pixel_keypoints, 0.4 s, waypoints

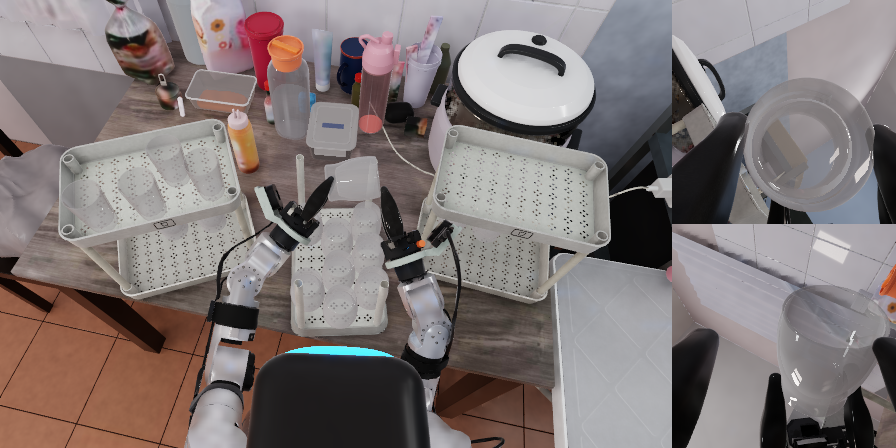R 76 -40 680, -33 -94 8, 9 5 99, 77. L -10 -68 713, 64 -77 -9, -4 8 -100, 58. Camera 907, 2 -51 -86

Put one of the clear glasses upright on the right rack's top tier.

R575568499548454496548465503 L452521489493435489497434471
